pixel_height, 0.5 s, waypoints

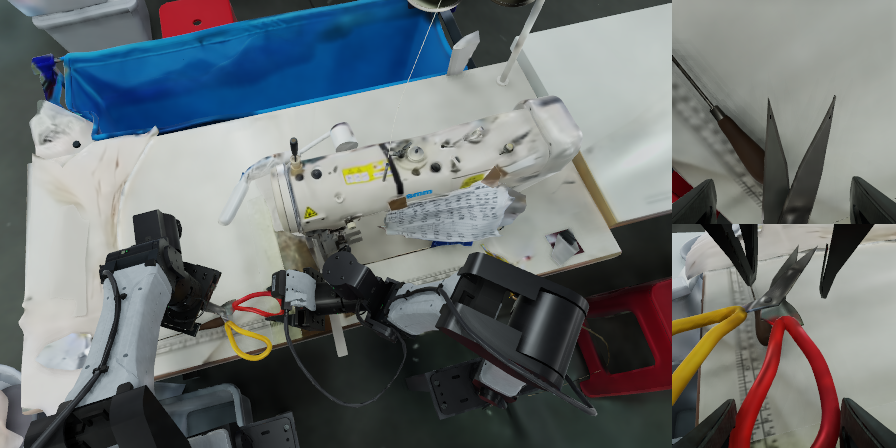R -113 738 137, -92 38 -3, -2 1 100, 51. L -247 744 135, 0 100 -2, 28 2 96, 67. Camera 811, 0 93 37, 100 0 0

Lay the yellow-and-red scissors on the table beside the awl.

R274304073501501500479 L201304068501498500497
